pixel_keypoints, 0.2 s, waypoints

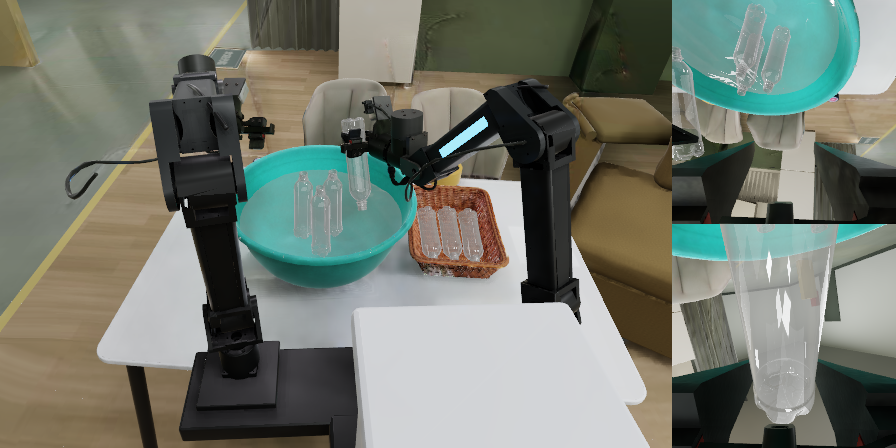R 40 -199 1057, -56 -38 74, -83 18 -53, 49. L -180 -163 945, 24 11 97, -97 -7 24, 55. Camera 847, 1 -79 -62

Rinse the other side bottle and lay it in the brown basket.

R557379495527357485516358506 L383351500393379501429380499
